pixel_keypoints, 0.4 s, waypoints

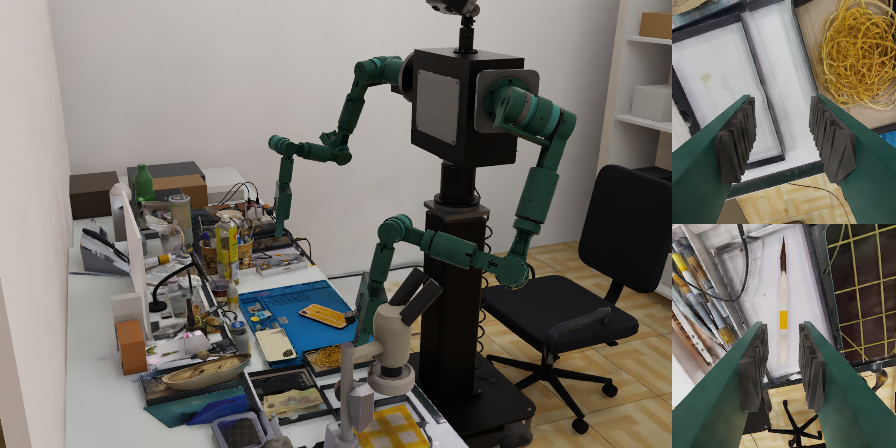R -197 29 2332, -14 94 32, -14 -34 93, 21. L 55 294 1609, -22 93 31, -5 -33 94, 36. Camera 915, 0 -94 -34

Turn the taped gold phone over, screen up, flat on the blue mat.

R447463500443515502443511498 L521587573513639578505659568
